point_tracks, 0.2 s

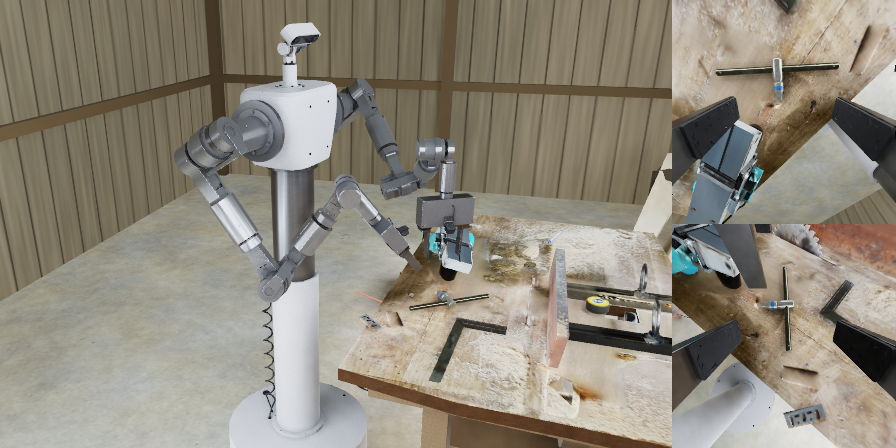R 216 105 1778, 60 67 43, 28 33 -90, 94. L 320 84 1843, 0 94 34, -96 9 -25, 94. Base. Head 0 46. Camera 875, 0 -94 -34
0: (386.7, 232.6, 1.726)
1: (402.7, 252.8, 1.829)
2: (418.0, 267.7, 1.726)
10: (444.9, 214.2, 1.802)
11: (424.8, 253.8, 1.828)
12: (459.6, 250.1, 1.857)
base: (0.000, 0.000, 0.000)
head: (0.000, 0.798)

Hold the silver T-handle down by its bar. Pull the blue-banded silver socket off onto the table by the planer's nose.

0: (386.6, 232.6, 1.726)
1: (402.7, 252.8, 1.829)
2: (417.9, 267.6, 1.727)
head: (0.000, 0.796)
